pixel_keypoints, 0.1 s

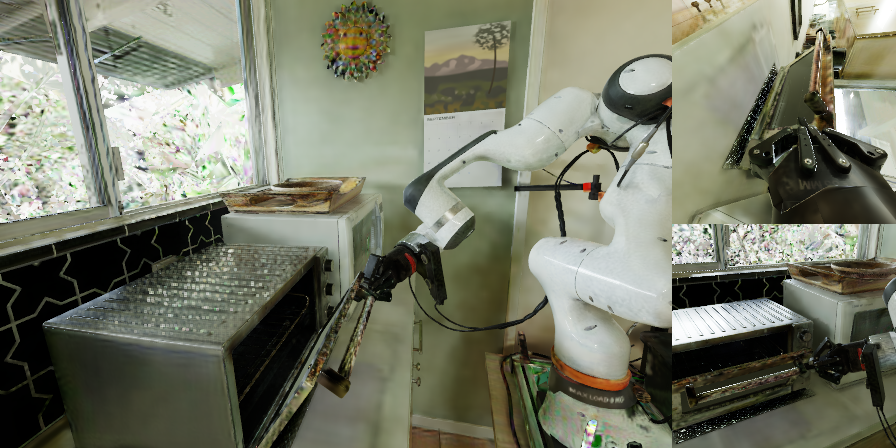R 49 156 676, -74 45 -50, -27 -88 -38, 0. Camera 476, -4 -97 -22

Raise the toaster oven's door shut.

R557565501524615504520601500
